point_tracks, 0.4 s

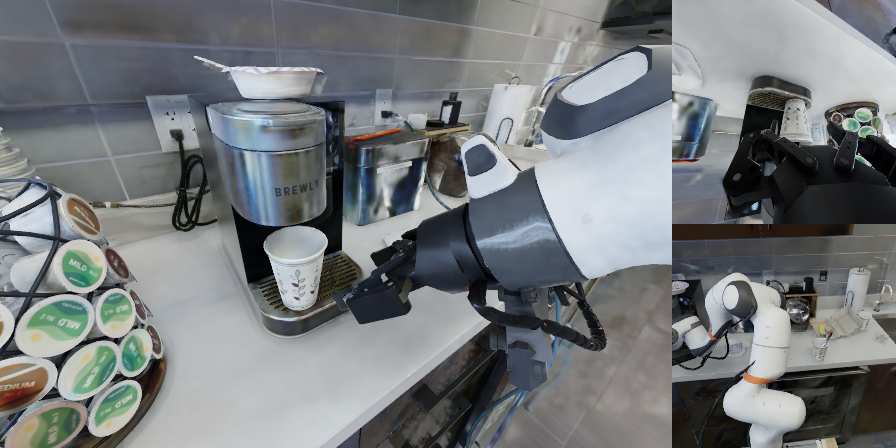R 27 71 346, -63 33 70, -56 42 -71, 88. Camera 370, 1 -87 -50
0: (440.6, 254.9, 0.263)
1: (375.8, 257.3, 0.385)
2: (332.8, 304.7, 0.308)

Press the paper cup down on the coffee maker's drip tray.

done
